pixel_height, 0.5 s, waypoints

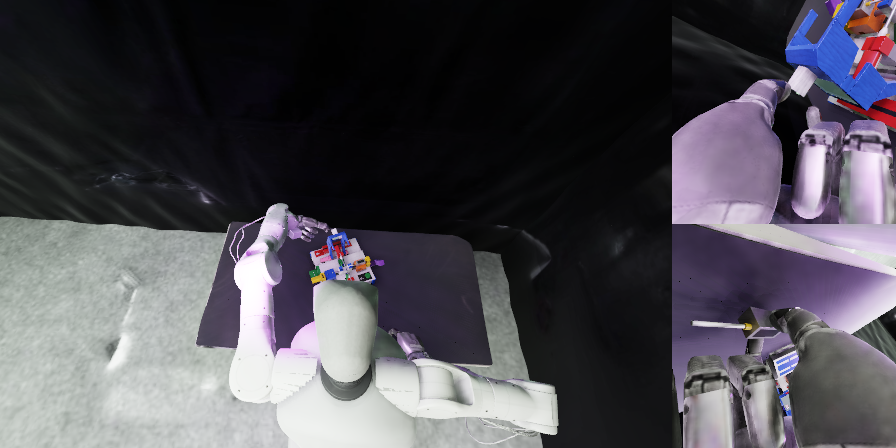R 242 1298 268, -46 86 20, -40 0 -92, 16, tips -37 -82 196, -33 -104 195, -18 -75 99, 1 -78 91, 19 -87 80. L -10 1142 690, 95 21 -25, -13 95 29, 29, tips -44 77 197, -42 114 197, -17 75 101, 3 76 93, 21 82 84. Camera 1324, 2 85 53, 100 -2 0

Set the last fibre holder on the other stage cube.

R390341049500500500495 L327230182500500500502t500500500
